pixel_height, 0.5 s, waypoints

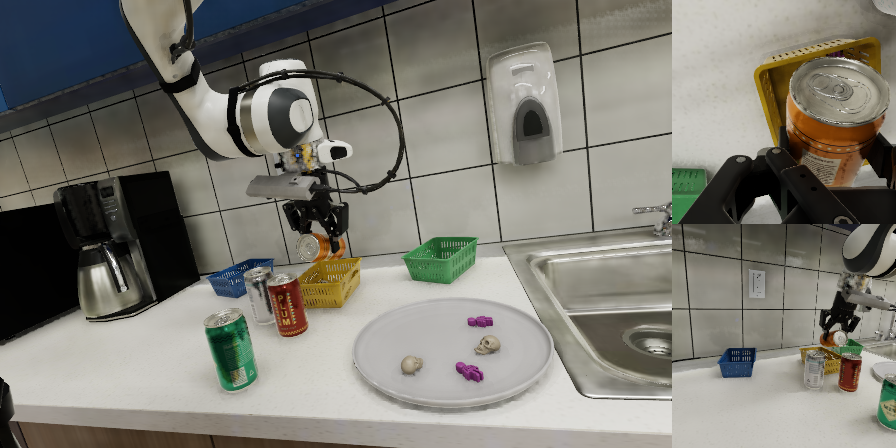R -60 164 700, -1 97 24, -83 -14 54, 57. Camera 287, -3 17 98, 98 20 0

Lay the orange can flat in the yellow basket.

R322252106522480470460
